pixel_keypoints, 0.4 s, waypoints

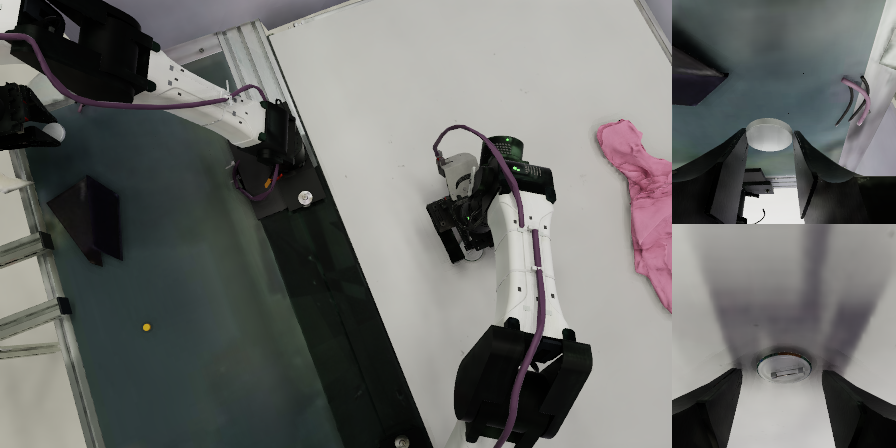R 237 38 807, -1 22 97, 92 -38 10, 66. L -483 -153 769, -1 23 97, -25 -94 22, 37. Camera 814, 0 -21 -98

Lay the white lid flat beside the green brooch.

R658512500612548500657518500 L265234441303281450303321452
